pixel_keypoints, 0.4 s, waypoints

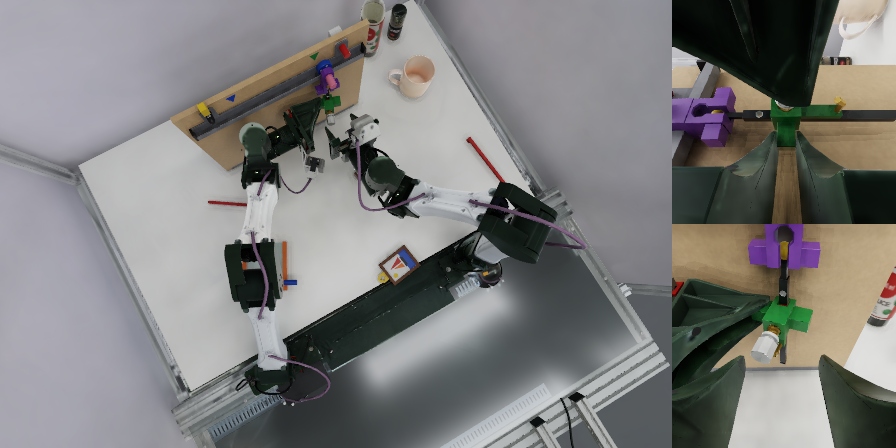R 10 -239 810, -47 -88 10, 88 -47 6, 62. L -42 -284 819, 88 -47 7, -1 13 99, 14. Camera 958, 1 -12 -99

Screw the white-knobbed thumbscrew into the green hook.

R528414504488363505520338505 L439358500483327492482322508
